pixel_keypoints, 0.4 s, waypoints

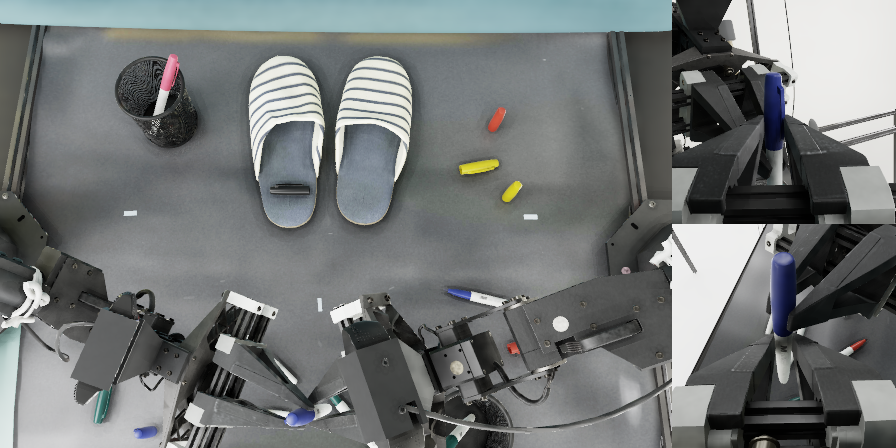R -16 167 530, -77 42 48, -33 -91 27, 10. L -35 159 504, 87 27 -41, -36 92 -16, 11. Camera 784, -1 -28 -96

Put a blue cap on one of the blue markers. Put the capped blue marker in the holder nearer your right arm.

R597717495485795496478762491 L342702473449798477459763474
